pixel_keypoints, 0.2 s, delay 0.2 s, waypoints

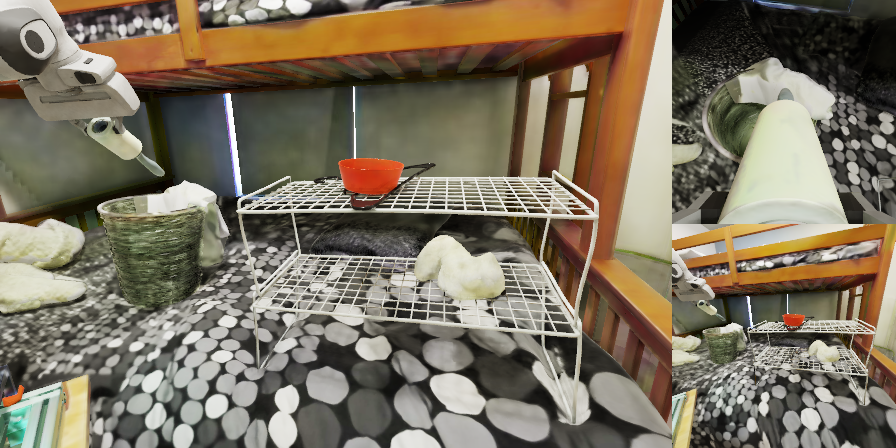R -494 -202 753, 9 65 76, 100 -4 -8, 54. Camera 491, -4 -95 -30

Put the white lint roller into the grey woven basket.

R238285534257364526286362529
